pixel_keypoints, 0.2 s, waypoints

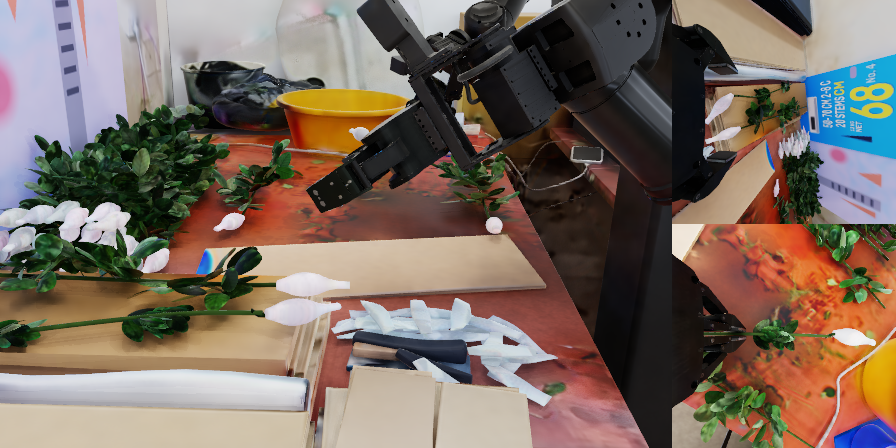R 168 -139 1392, -16 83 53, 84 -17 51, 6. L -15 -34 706, -79 44 43, 30 -33 90, 107. Camera 452, 0 -94 -34

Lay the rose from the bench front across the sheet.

R597307500578392497584389497
